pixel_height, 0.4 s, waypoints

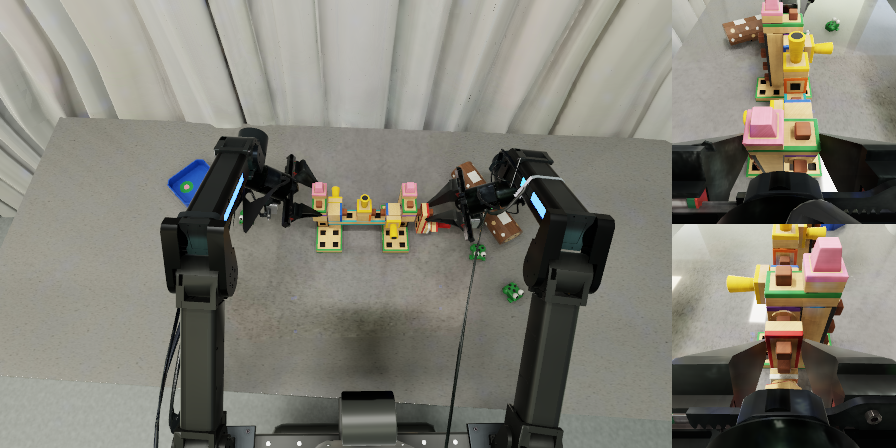R 191 807 415, -86 51 0, 0 1 100, 31. L -56 785 433, 76 65 -2, -2 0 -100, 63. Camera 936, -2 90 43, 100 2 0

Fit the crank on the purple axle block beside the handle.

R428211135499499504469 L318201151500500500460
